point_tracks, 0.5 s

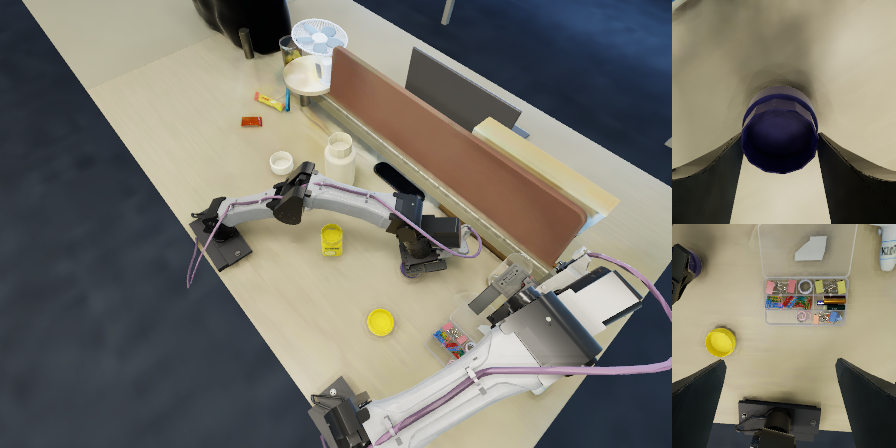R 289 174 575, 34 10 94, 65 69 -31, 87. L 207 106 899, 38 43 82, 7 87 -49, 58. Camera 877, -1 -51 -86
0: (514.3, 340.1, 0.463)
1: (478.9, 300.9, 0.592)
2: (528.8, 349.7, 0.559)
10: (403.1, 246.6, 0.801)
11: (415.2, 276.9, 0.880)
12: (410.0, 250.3, 0.918)

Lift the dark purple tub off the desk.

0: (482.9, 328.3, 0.499)
1: (448.1, 273.8, 0.613)
2: (492.2, 311.9, 0.612)
10: (396.7, 224.9, 0.746)
11: (413.3, 254.8, 0.825)
12: (408.6, 243.2, 0.847)
